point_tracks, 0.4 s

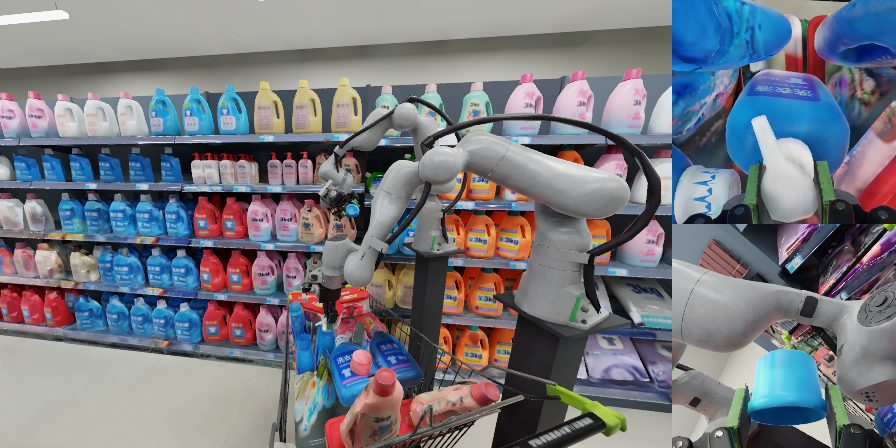R 62 -58 940, 27 32 -91, -67 74 6, 53. L -32 380 894, -11 96 24, -27 -26 93, 36. Camera 1394, 0 -97 -23
0: (342.5, 202.7, 1.049)
1: (357.5, 203.1, 0.938)
2: (345.3, 216.5, 0.943)
10: (331.0, 295.0, 0.865)
11: (326.1, 318.1, 0.920)
12: (329.5, 327.7, 0.868)

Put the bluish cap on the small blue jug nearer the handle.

0: (339.5, 205.4, 1.051)
1: (349.7, 208.4, 0.938)
2: (344.0, 214.5, 0.939)
10: (331.1, 295.2, 0.864)
11: (326.2, 318.2, 0.920)
12: (329.6, 327.7, 0.868)
